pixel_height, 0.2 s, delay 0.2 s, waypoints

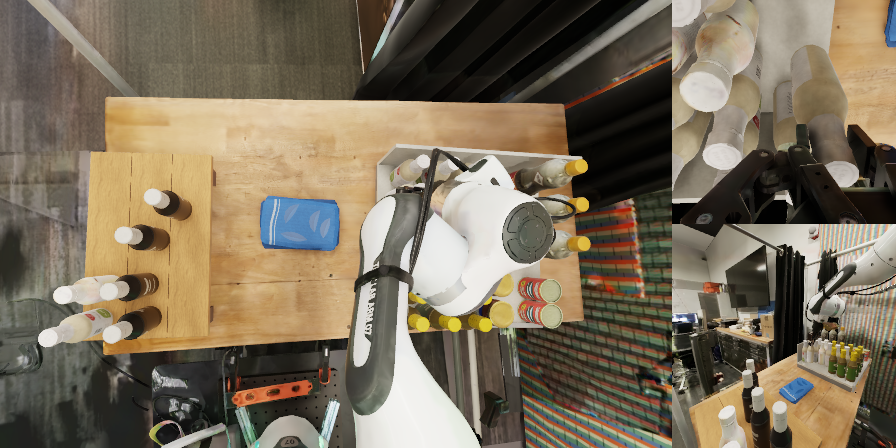R 253 698 126, -2 96 28, -100 -3 2, 29. Camera 912, 13 99 9, 99 -14 0

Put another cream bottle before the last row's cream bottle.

R419190191497500498471
